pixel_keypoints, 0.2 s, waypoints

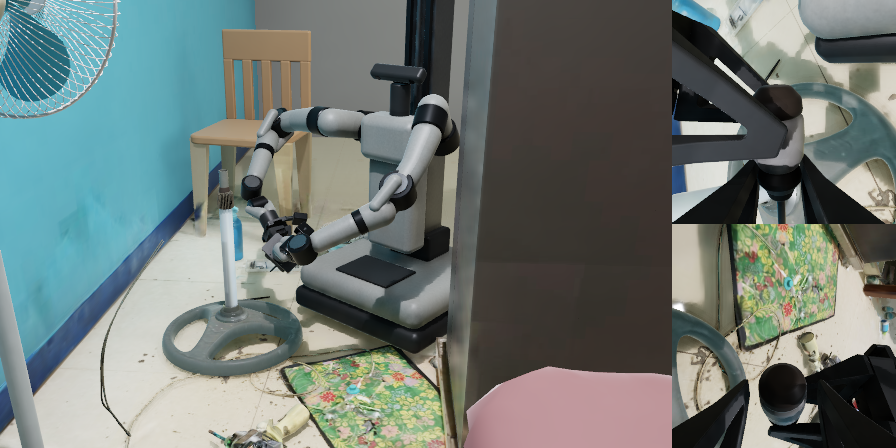R -143 84 1923, 46 81 -37, 24 -51 -83, 44. L -159 108 1902, -14 34 93, 74 66 -13, 25. Camera 1021, 0 -94 -34

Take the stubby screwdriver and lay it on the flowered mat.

R432487503447545504451528501 L448537500448560501442552499
